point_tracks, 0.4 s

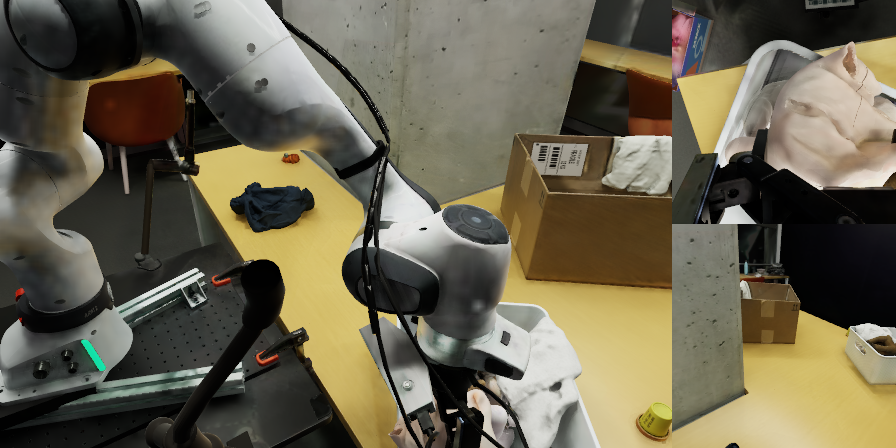R 142 286 669, -1 84 55, -32 -52 79, 88. Camera 803, 0 -84 -55
0: (446.6, 367.3, 0.603)
1: (454.9, 457.8, 0.626)
2: (418.0, 392.8, 0.712)

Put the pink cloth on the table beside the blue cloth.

0: (445.1, 365.7, 0.604)
1: (453.4, 456.3, 0.627)
2: (416.7, 391.3, 0.713)
